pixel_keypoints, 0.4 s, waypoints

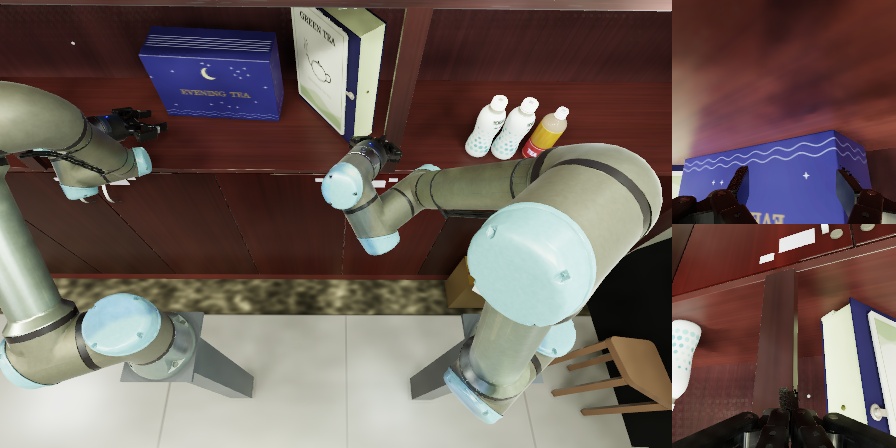R 115 -207 958, 33 -47 82, -93 -32 19, 0. L -540 -314 1169, 58 -37 72, -75 -59 30, 72. Camera 947, 1 -48 -88

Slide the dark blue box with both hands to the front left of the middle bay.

R488365588499345585494344581 L283356500312333501333358499
